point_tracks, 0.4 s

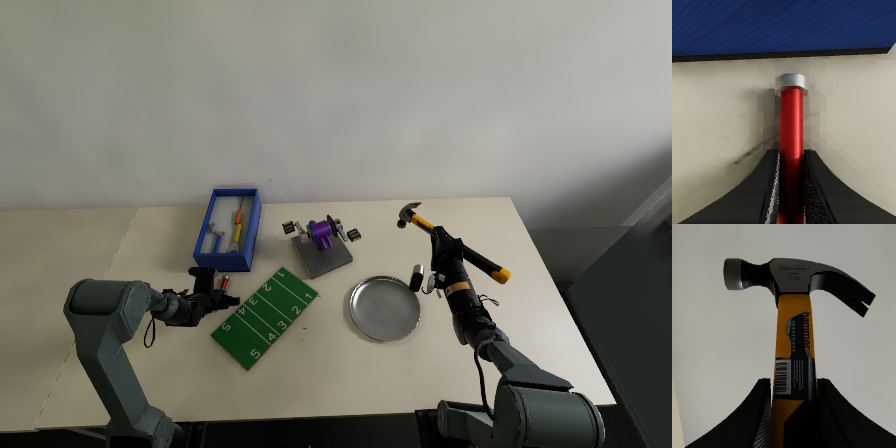R 237 26 777, -12 -77 63, 0 -64 -77, 25. L -340 205 982, 4 0 100, 100 4 -4, 13. Camera 895, 0 -64 -77
0: (455.0, 280.1, 0.702)
1: (435.3, 241.1, 0.795)
2: (439.8, 229.2, 0.760)
10: (203.0, 303.1, 0.862)
11: (226.2, 293.7, 0.982)
12: (215.2, 293.2, 0.983)

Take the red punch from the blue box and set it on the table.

0: (455.0, 280.1, 0.702)
1: (436.5, 237.8, 0.785)
2: (438.5, 232.6, 0.770)
10: (202.9, 303.6, 0.863)
11: (228.7, 294.3, 0.982)
12: (212.5, 293.6, 0.983)
